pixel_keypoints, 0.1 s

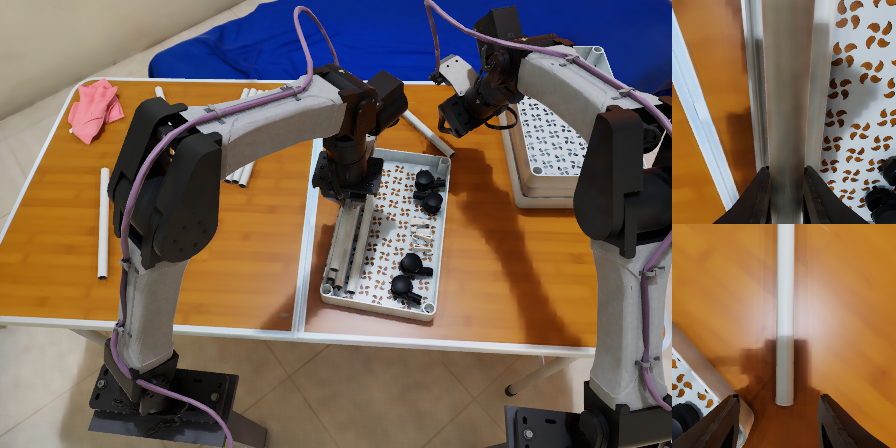R 218 -192 834, -23 13 96, 81 -53 26, 40. L 23 -39 757, 6 48 87, 98 15 -15, 15. Camera 731, -5 -50 -87

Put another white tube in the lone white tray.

R651308499602359498628335500 L530405502535473502523470498
